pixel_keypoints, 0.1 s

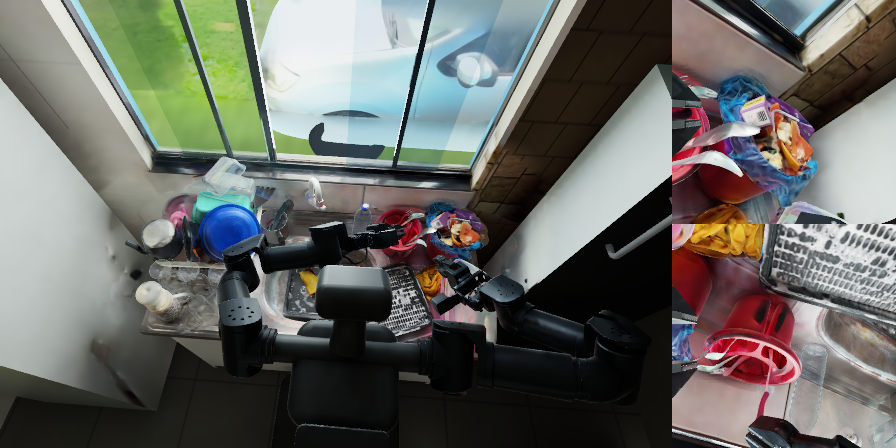R 339 129 1188, -37 -34 86, -38 -79 -48, 29. L 216 24 1227, 81 -17 56, 17 98 4, 9. Camera 1385, 1 -53 -85

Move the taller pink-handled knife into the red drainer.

R627585500604569502601548498 L536526521562520520561512521
